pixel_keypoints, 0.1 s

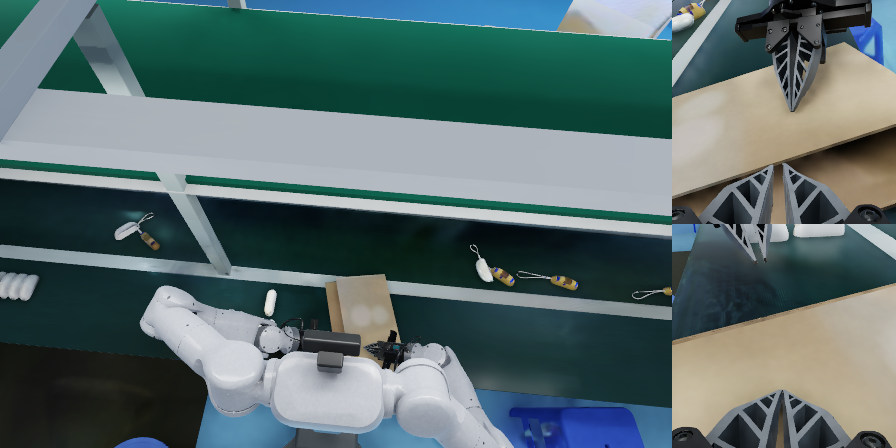R 104 424 1319, -83 1 55, 30 -83 47, 0. L -2 398 1295, 85 19 50, -5 96 -28, 5. Camera 1395, 2 -50 -87

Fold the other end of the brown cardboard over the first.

R562695507530690507532682507 L465672493496683493498664493
